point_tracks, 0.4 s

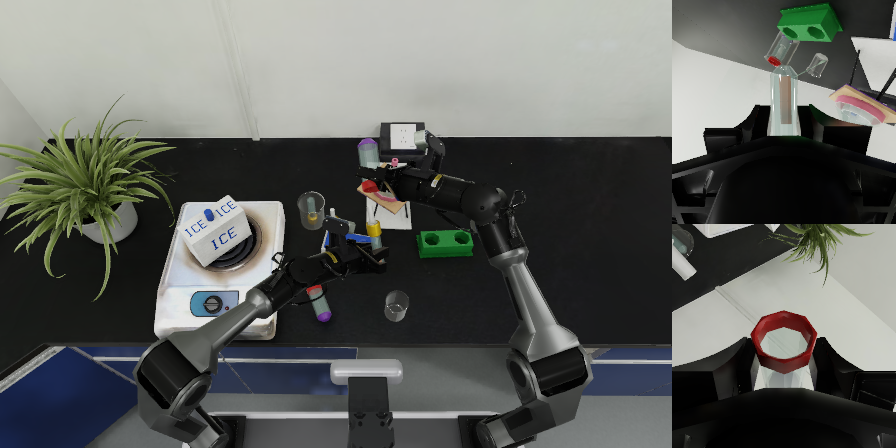R 66 -91 756, -77 -27 59, -58 -12 -81, 38. L 89 58 878, 75 -18 63, -66 -19 73, 22. Camera 998, -2 -57 -82
0: (428.3, 189.3, 0.686)
1: (378.4, 178.8, 0.780)
2: (362.8, 172.2, 0.733)
10: (335.5, 264.0, 0.802)
11: (370.1, 248.2, 0.893)
12: (384.0, 252.8, 0.863)

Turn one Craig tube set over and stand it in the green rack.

0: (428.4, 189.2, 0.686)
1: (373.7, 176.6, 0.764)
2: (368.3, 174.4, 0.748)
10: (324.8, 266.8, 0.736)
11: (383.2, 267.2, 0.780)
12: (387.3, 268.5, 0.761)
